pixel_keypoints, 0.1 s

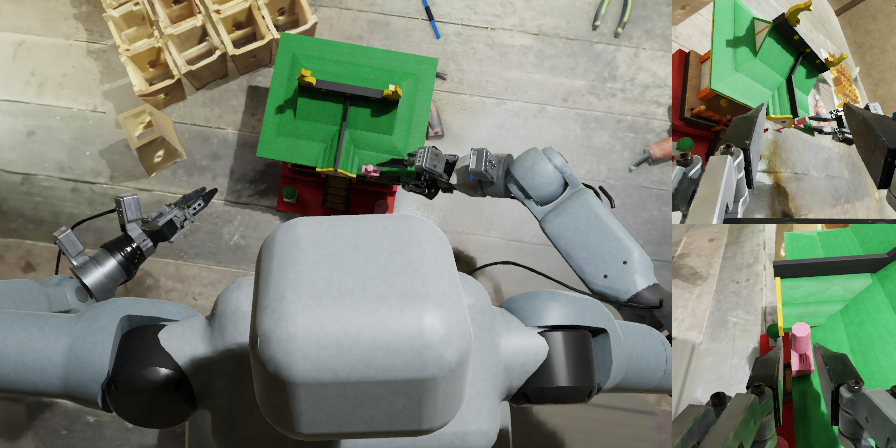R 83 -98 1330, -84 -7 54, 19 -97 16, 22. L -216 -53 1198, 70 -61 38, 53 7 -85, 50. Camera 1544, 0 -17 -99

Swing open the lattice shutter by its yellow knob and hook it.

R619437489557446490561419489 L323511511385451520374445500
